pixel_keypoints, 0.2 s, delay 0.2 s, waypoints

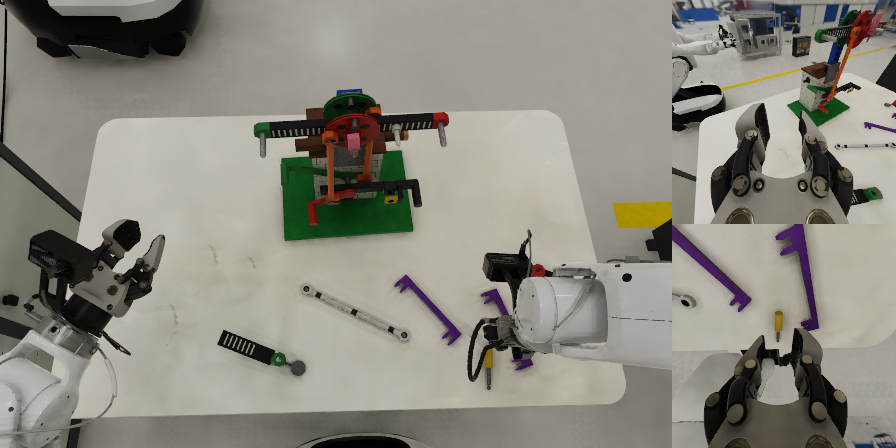R 270 190 807, -3 37 93, 100 5 2, 33. L -263 15 687, 46 -80 38, 89 42 -19, 40. Camera 897, 0 -39 -92

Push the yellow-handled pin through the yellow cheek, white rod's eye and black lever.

R687649522647678514676681512 L251626498326528497288499498
